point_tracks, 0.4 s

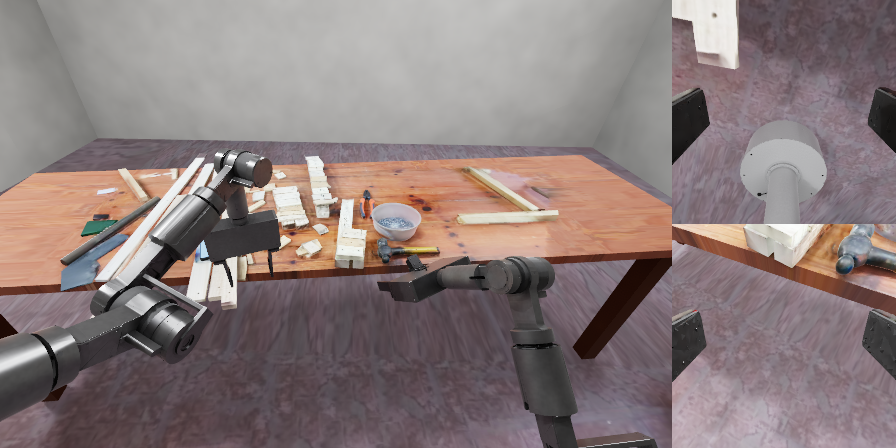R 159 141 821, -37 17 91, 87 -28 41, 94. L -218 133 825, 0 81 58, 94 -20 29, 94. Base. Camera 702, 0 -81 -58
0: (427.8, 278.3, 0.711)
1: (380.0, 286.8, 0.798)
2: (415.1, 271.4, 0.844)
10: (243.8, 239.1, 0.755)
11: (273.4, 270.4, 0.841)
12: (228.7, 281.4, 0.809)
base: (0.000, 0.000, 0.000)

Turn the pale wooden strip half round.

0: (427.7, 278.3, 0.711)
1: (379.9, 286.8, 0.798)
2: (415.1, 271.4, 0.844)
10: (243.9, 239.1, 0.755)
11: (273.5, 270.3, 0.841)
12: (228.8, 281.3, 0.809)
base: (0.019, 0.007, -0.029)
